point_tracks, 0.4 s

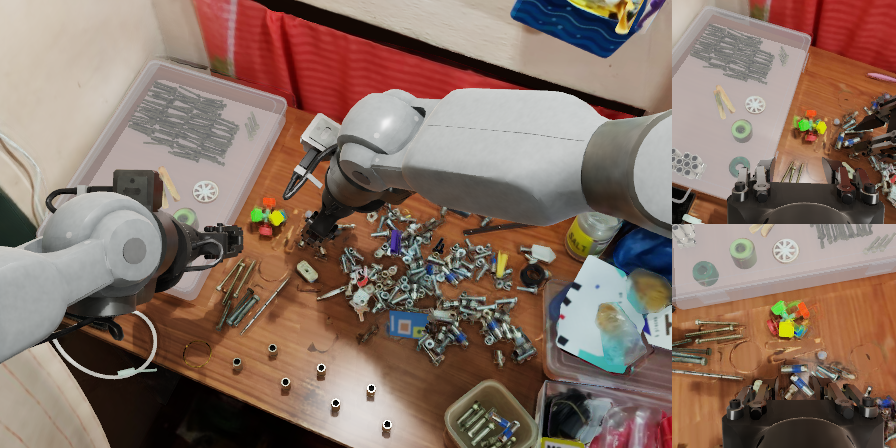R -29 10 996, -27 33 90, 49 -76 43, 41. L -149 16 887, 17 -5 98, 99 1 -17, 55. Camera 914, 0 -49 -87
0: (338.9, 201.0, 0.888)
1: (304.6, 248.1, 0.983)
2: (326.2, 215.1, 1.009)
10: (181.1, 243.5, 0.769)
11: (246.6, 236.8, 0.881)
12: (189.6, 236.0, 0.894)

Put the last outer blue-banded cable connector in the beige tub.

0: (329.9, 205.1, 0.908)
1: (297.2, 251.1, 1.003)
2: (318.6, 218.6, 1.029)
10: (181.0, 243.5, 0.769)
11: (246.8, 236.8, 0.881)
12: (189.2, 236.0, 0.894)
